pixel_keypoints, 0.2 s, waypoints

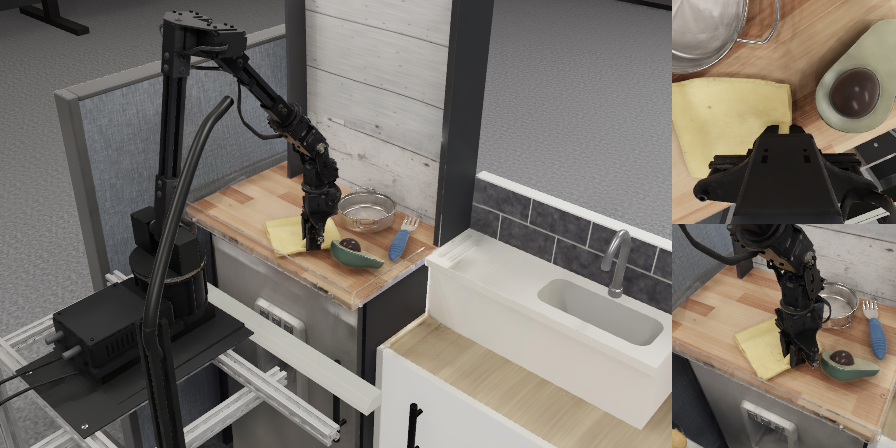R -37 26 1184, -4 87 49, 26 48 -84, 9. Camera 657, 0 -85 -52

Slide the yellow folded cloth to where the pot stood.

R481417494477510502483533490
